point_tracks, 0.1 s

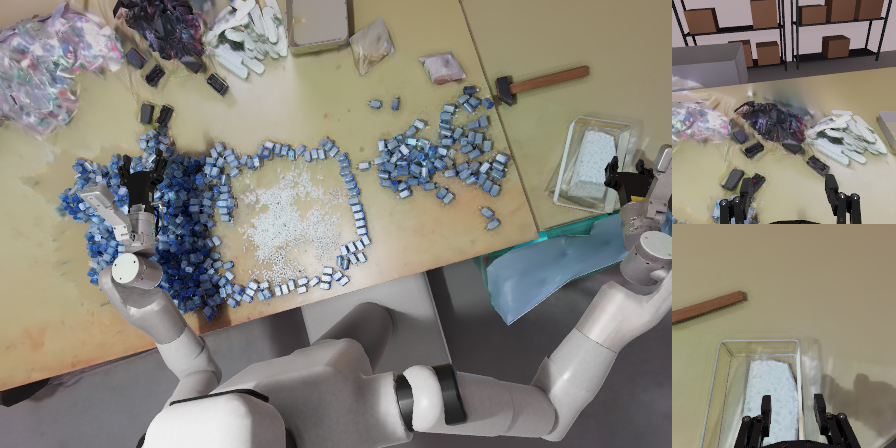R 604 -121 914, 28 -72 64, 96 19 -21, 40. L -424 -145 968, -11 -94 31, 97 -17 -18, 70. Camera 1116, -21 -3 -98
0: (636.3, 205.7, 0.838)
1: (611.5, 163.4, 0.921)
2: (643.6, 168.1, 0.908)
10: (141.0, 209.2, 0.930)
11: (161.2, 154.1, 0.960)
12: (124.7, 162.1, 0.976)

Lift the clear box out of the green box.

0: (640.0, 209.5, 0.837)
1: (615.5, 167.2, 0.921)
2: (647.3, 172.2, 0.908)
